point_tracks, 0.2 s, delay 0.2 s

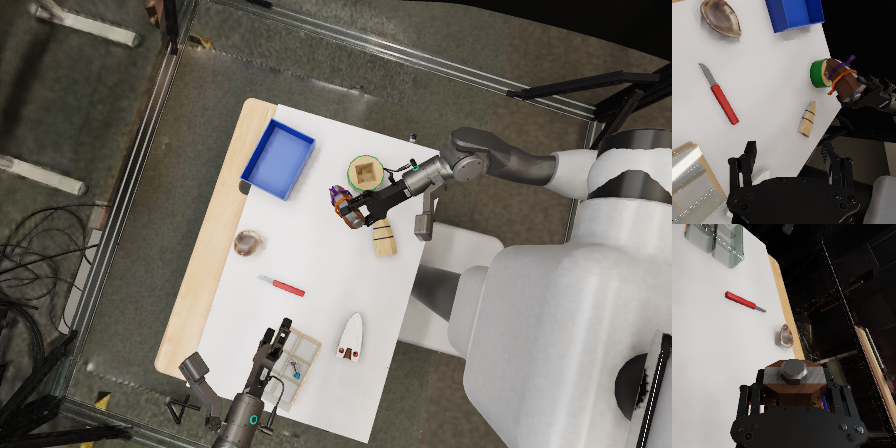R 37 -14 746, -85 46 27, -48 -43 -76, 59. L -121 218 690, 24 -70 68, 55 -47 -69, 72. Camera 927, -1 -6 -100
0: (400.2, 191.7, 0.714)
1: (359.8, 225.1, 0.776)
2: (344.4, 209.4, 0.716)
10: (254.2, 387.7, 0.609)
11: (287.8, 322.4, 0.659)
12: (268.6, 333.8, 0.722)

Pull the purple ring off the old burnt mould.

0: (392.2, 206.6, 0.706)
1: (350.0, 235.7, 0.761)
2: (343.1, 233.7, 0.728)
10: (254.9, 386.3, 0.614)
11: (294.6, 325.3, 0.656)
12: (278.0, 334.0, 0.725)
